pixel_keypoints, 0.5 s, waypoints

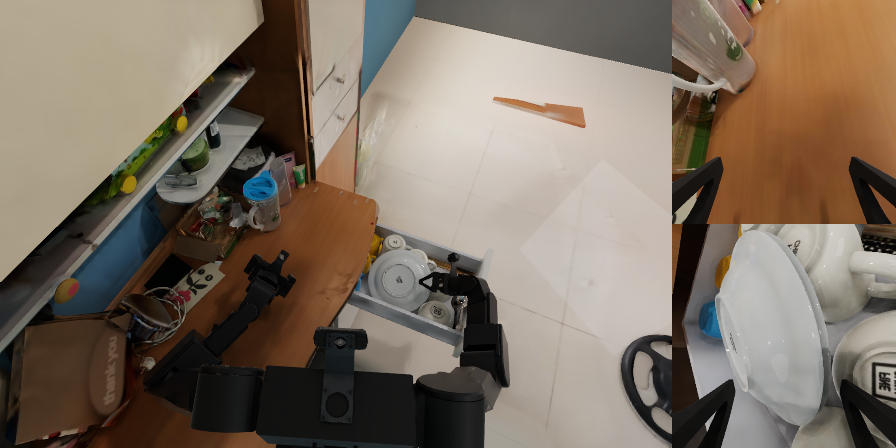R 322 206 1397, -70 7 71, 70 23 67, 82. L -191 135 1246, 7 -28 96, 84 54 10, 99. Camera 1199, 0 -57 -82

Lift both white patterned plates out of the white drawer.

R616591512575585508593591513
